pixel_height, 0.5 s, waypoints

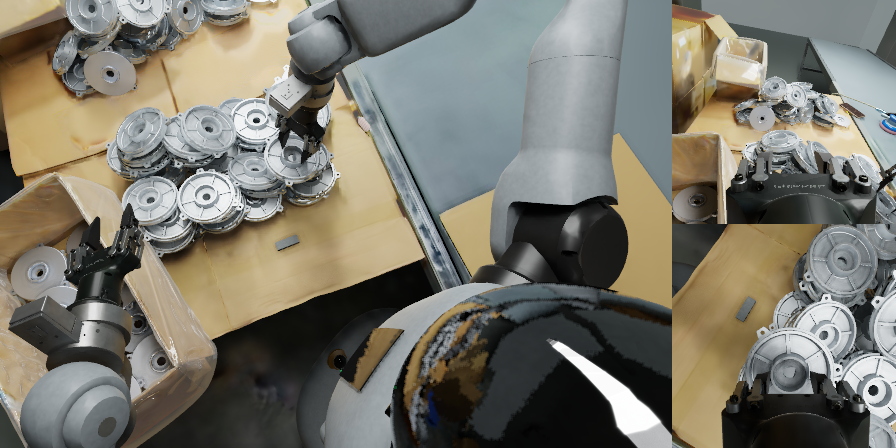R -87 863 427, -23 96 -14, -78 -9 62, 48. L -324 645 220, -21 44 87, 92 -21 33, 51. Camera 1026, 0 95 31, 100 0 0

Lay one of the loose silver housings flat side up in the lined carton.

R213160259482499566485 L113215381500500500499
